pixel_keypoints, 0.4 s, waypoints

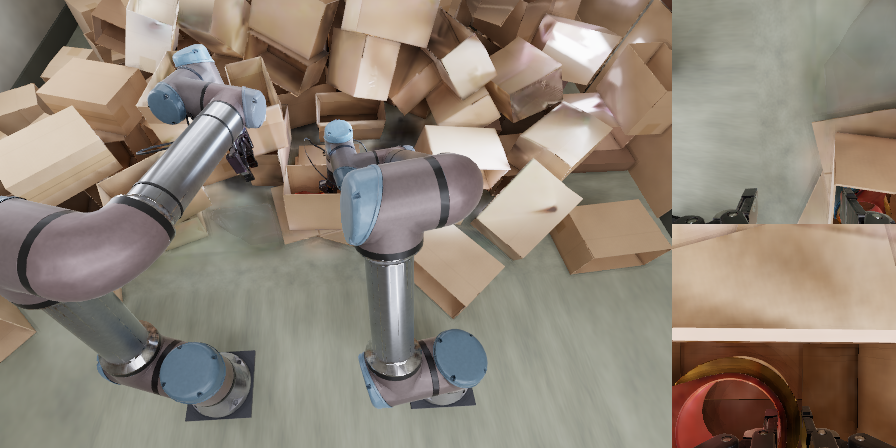R 12 -88 1209, 2 52 85, 100 -2 -1, 18. L -229 -144 963, 28 70 65, -1 -68 73, 60. Camera 1119, -1 -52 -86

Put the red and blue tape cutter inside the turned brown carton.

R503430504501463504506464504 L396364500419410497414433503
